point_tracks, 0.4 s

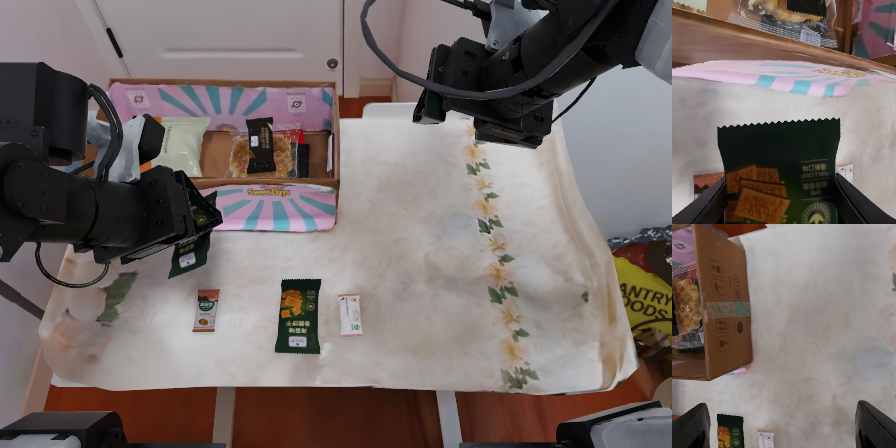R 122 -108 499, -29 13 95, 94 20 27, 72. L -155 0 519, 42 8 90, 87 -32 -38, 48. Camera 570, 0 -52 -86
0: (530.6, 71.1, 0.386)
1: (412.9, 108.7, 0.487)
2: (490.2, 131.7, 0.512)
10: (97.0, 212.1, 0.410)
11: (217.7, 213.6, 0.506)
12: (170.2, 233.4, 0.532)

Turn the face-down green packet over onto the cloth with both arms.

0: (506.4, 67.4, 0.402)
1: (426.5, 117.4, 0.522)
2: (511.6, 116.8, 0.520)
10: (95.1, 278.1, 0.442)
11: (174.2, 275.3, 0.562)
12: (118.4, 276.0, 0.562)
